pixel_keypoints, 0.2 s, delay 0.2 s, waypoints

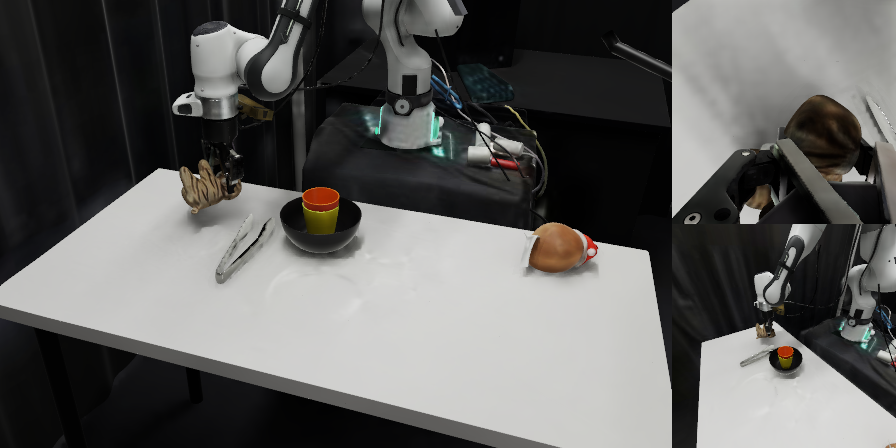R -244 -87 1466, -1 86 50, 63 39 -67, 54. Camera 756, 1 -86 -51

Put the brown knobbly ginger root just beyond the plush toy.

R404332468404408461412415479
